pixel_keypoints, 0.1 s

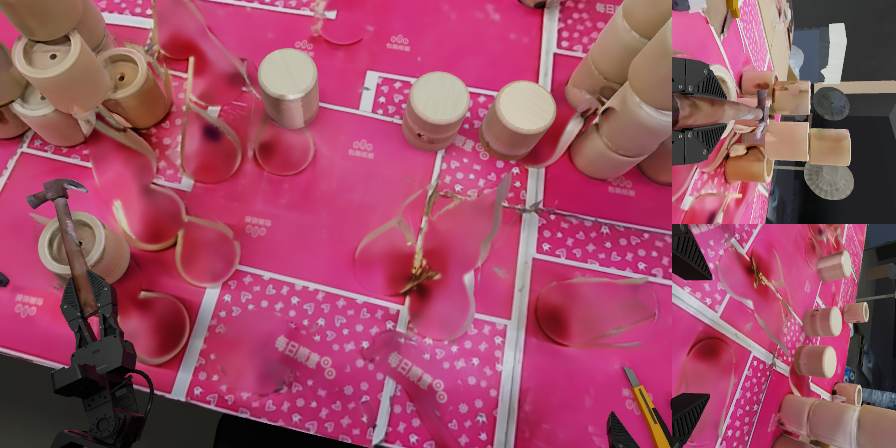R 448 257 745, -22 -57 79, 97 -24 10, 108. L -432 100 860, -42 -82 38, 90 -40 14, 25. Camera 1021, 0 -31 -95

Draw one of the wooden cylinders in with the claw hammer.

L275661460269558464256565469
